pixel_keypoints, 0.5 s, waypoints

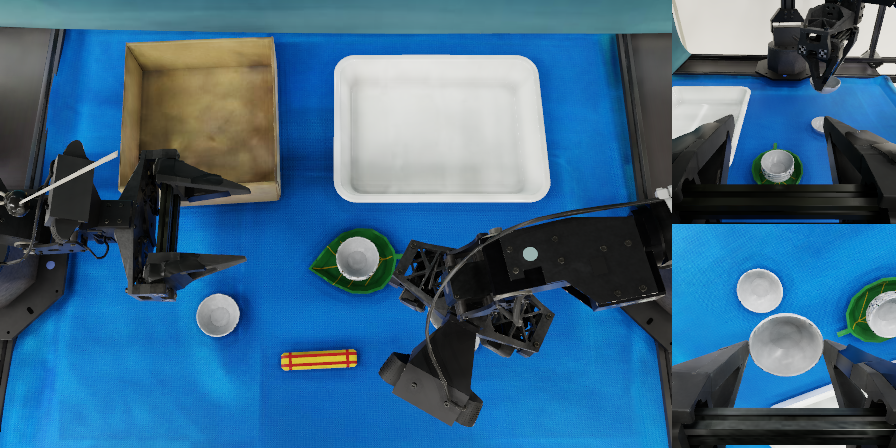R 131 93 651, 1 29 96, -87 -46 15, 55. L -103 0 610, 100 0 1, 0 96 -29, 67. Camera 798, 0 -28 -96

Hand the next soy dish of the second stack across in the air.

R568507436571561454539551441 L309504499423571496427443498
